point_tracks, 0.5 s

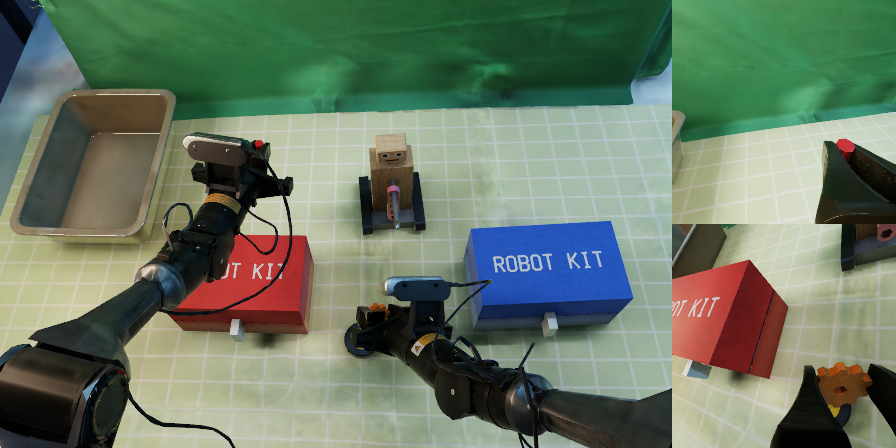R 60 129 819, -40 -22 89, 91 2 41, 46. L -114 -110 850, 25 -67 70, 97 17 -19, 11. Camera 851, -8 -49 -87
0: (422.3, 348.7, 0.713)
1: (357.2, 314.8, 0.806)
2: (397.7, 312.7, 0.833)
10: (228.2, 201.8, 0.766)
11: (269.4, 151.6, 0.847)
12: (249.5, 148.4, 0.853)

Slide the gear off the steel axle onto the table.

0: (424.6, 355.8, 0.697)
1: (368.7, 346.7, 0.799)
2: (380.9, 348.2, 0.808)
10: (228.3, 201.7, 0.767)
11: (265.8, 150.9, 0.848)
12: (253.1, 148.9, 0.852)
